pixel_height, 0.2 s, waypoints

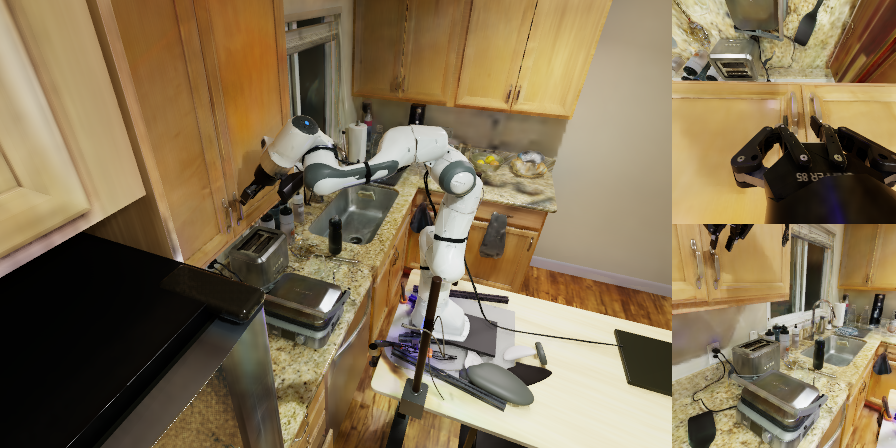R -275 573 1027, -58 77 25, -39 1 -92, 41. Camera 1226, 0 55 84, 100 0 0

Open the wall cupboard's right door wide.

R242206616499500501501
